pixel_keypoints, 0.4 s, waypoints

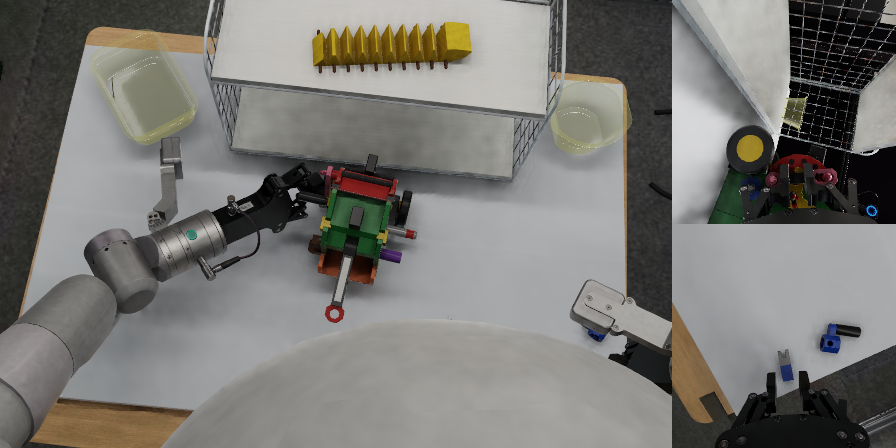R 332 173 948, -24 18 95, 47 -84 28, 21. L -30 -47 1014, 84 -40 37, 7 -59 -81, 13. Camera 1021, 0 -32 -95

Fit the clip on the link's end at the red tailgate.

R818717555752742549762701547 L392501500477438505476452495
